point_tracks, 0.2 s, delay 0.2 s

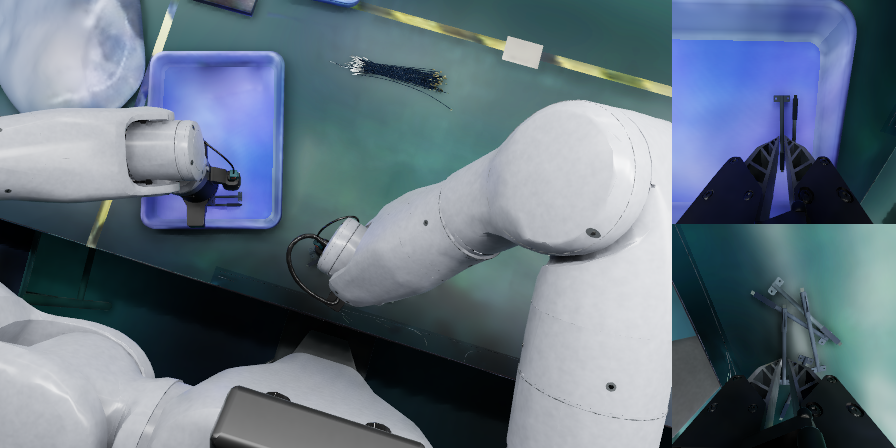R 31 87 840, 0 15 99, 54 -83 13, 6. L -229 -50 858, 0 16 99, 1 99 -16, 6. Camera 855, 0 -15 -99
0: (356.7, 269.7, 0.721)
1: (349.6, 279.6, 0.838)
2: (357.5, 267.1, 0.841)
10: (188.8, 179.5, 0.740)
11: (208.8, 203.1, 0.856)
12: (209.2, 189.1, 0.860)

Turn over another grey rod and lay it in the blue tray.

0: (356.6, 269.6, 0.721)
1: (350.3, 278.0, 0.838)
2: (356.5, 268.4, 0.841)
10: (188.6, 178.9, 0.740)
11: (208.2, 205.9, 0.855)
12: (209.1, 184.9, 0.861)
